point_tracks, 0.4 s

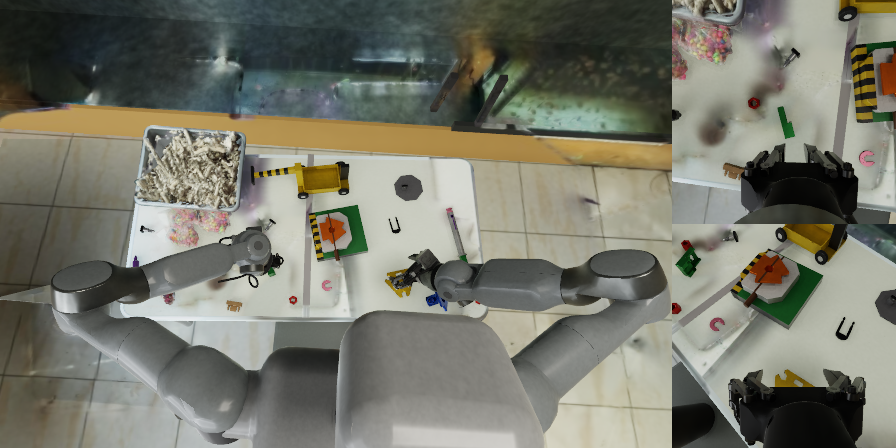R 197 136 1286, -31 1 95, 70 -67 23, 89. L -205 131 1273, -2 21 98, 99 -11 5, 30. Camera 1388, 1 -31 -95
0: (418.8, 271.8, 1.172)
1: (387.6, 280.3, 1.273)
2: (411.2, 255.8, 1.299)
10: (263.3, 261.7, 1.156)
11: (277.2, 265.6, 1.274)
12: (261.1, 267.5, 1.272)

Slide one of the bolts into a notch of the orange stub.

0: (418.8, 271.9, 1.172)
1: (387.7, 280.4, 1.273)
2: (411.2, 255.9, 1.299)
10: (226.2, 269.7, 1.143)
11: (243.8, 272.2, 1.262)
12: (227.2, 273.7, 1.260)
